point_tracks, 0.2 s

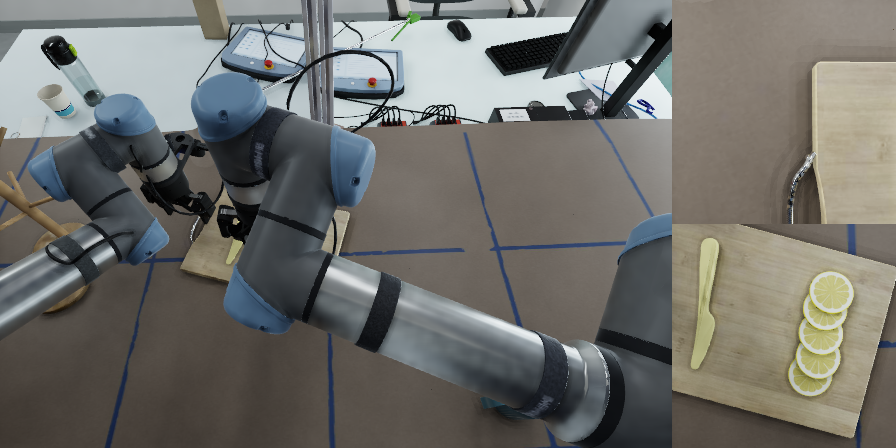R -109 34 640, 0 51 86, 100 -1 0, 88. L -339 -17 844, 0 51 86, 96 23 -14, 88. Camera 759, 0 -51 -86
0: (261.9, 205.3, 0.537)
1: (243.5, 243.5, 0.640)
2: (304.7, 243.0, 0.640)
10: (169.8, 185.4, 0.741)
11: (211.2, 222.0, 0.837)
12: (169.0, 211.3, 0.852)

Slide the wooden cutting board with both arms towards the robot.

0: (298.4, 253.0, 0.618)
1: (277.9, 288.8, 0.712)
2: (329.7, 271.1, 0.730)
